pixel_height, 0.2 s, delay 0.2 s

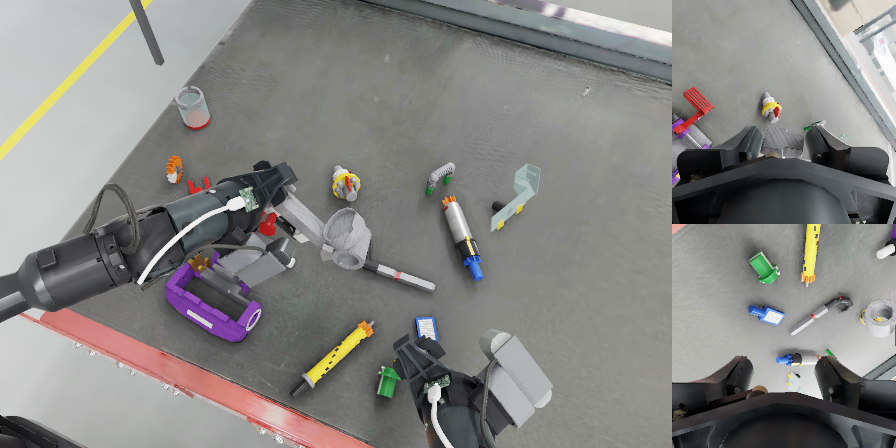R 124 578 127, 9 79 60, -61 -44 66, 55. L -89 536 361, 42 59 69, 75 -65 10, 42. Camera 760, 0 87 49, 100 0 0

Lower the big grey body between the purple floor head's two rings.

R413358183493517538501 L273208237524526523458
